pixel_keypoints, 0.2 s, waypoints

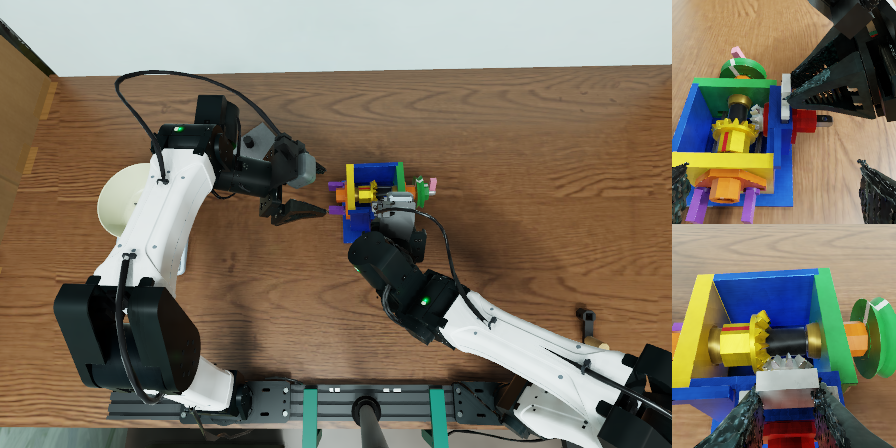R 94 -15 690, 1 -65 76, 100 -4 -4, 23. L -30 -55 634, 88 14 44, 2 93 -36, 70. Camera 799, -4 -34 -94

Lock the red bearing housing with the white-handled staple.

R560563513547494515558493516 L411428500482490499482412502
